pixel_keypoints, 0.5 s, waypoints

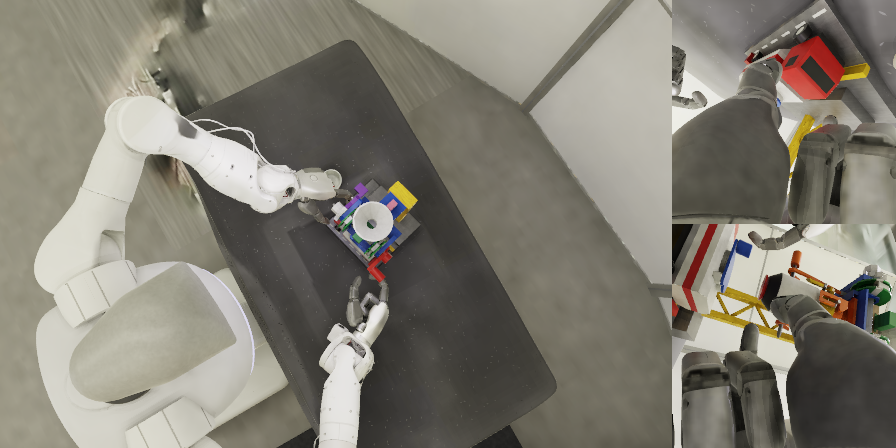R 74 137 1196, -26 -91 34, -93 13 -35, 22, tips -47 -82 194, -43 -109 193, -23 -77 97, -4 -81 91, 15 -88 82. L -4 -37 1260, 32 47 82, 72 -68 10, 65, tips -52 61 200, -51 138 199, -21 75 100, -1 76 94, 18 83 84. Camera 1322, 0 -16 -99

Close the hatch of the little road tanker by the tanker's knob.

R544659492539588494522593491t500500500i500500500 L475438485504457487478492486t500501500i500499500r500500500
